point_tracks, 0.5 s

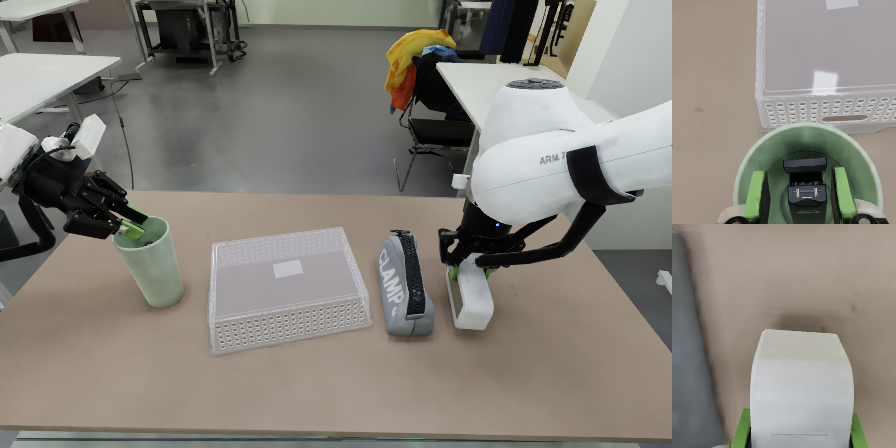R 242 93 680, -3 78 63, 100 7 -5, 48. L -330 2 618, 64 48 59, 23 62 -75, 35. Camera 566, 2 -78 -62
0: (486.7, 223.8, 0.605)
1: (449.5, 273.4, 0.682)
2: (487.0, 276.3, 0.679)
10: (59.0, 186.0, 0.546)
11: (134.5, 236.1, 0.597)
12: (140.2, 215.4, 0.638)

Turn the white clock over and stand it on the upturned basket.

0: (515.7, 142.9, 0.515)
1: (475.6, 209.8, 0.592)
2: (493.0, 212.1, 0.592)
10: (66.1, 143.7, 0.507)
11: (152.7, 190.8, 0.541)
12: (155.1, 181.9, 0.589)
